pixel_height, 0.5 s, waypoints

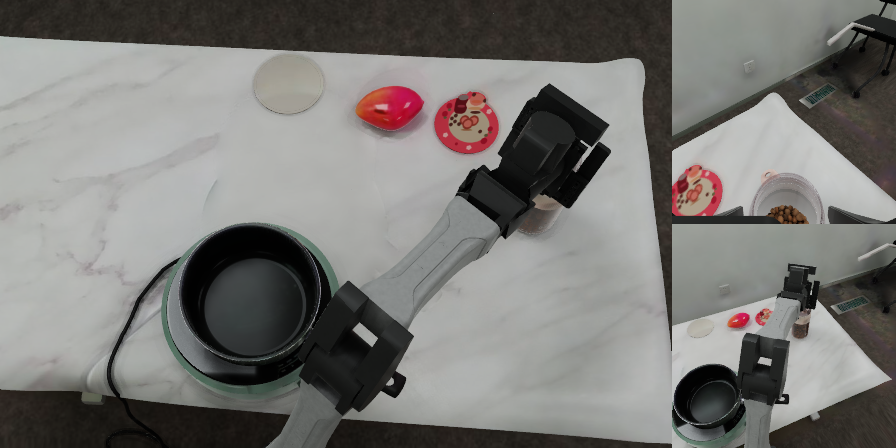R 311 1052 556, 59 47 66, 75 -1 -67, 74. Camera 1257, 0 92 40, 100 0 0

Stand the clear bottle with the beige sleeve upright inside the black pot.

R559157189500500500500
